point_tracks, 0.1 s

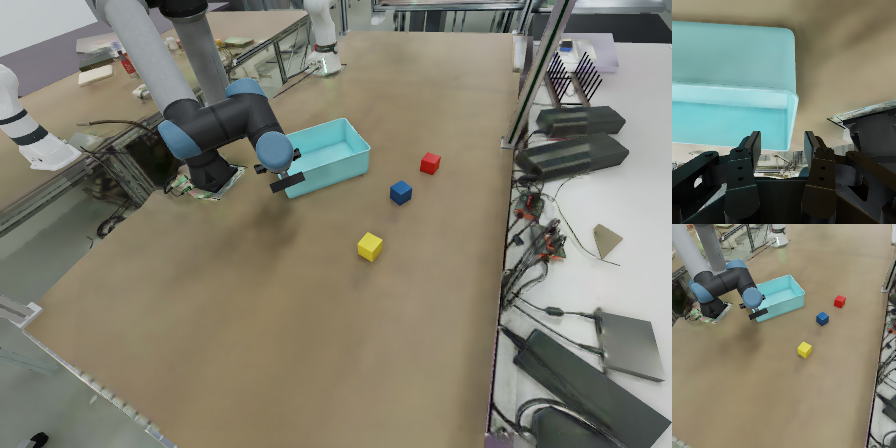R -176 -185 863, -17 -12 98, -91 40 -11, 40. Camera 667, -11 -65 -76
0: (277.5, 159.6, 0.745)
1: (287.7, 159.9, 0.866)
2: (269.4, 167.3, 0.859)

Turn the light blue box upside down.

0: (276.2, 164.2, 0.783)
1: (286.4, 163.9, 0.904)
2: (268.8, 170.9, 0.897)
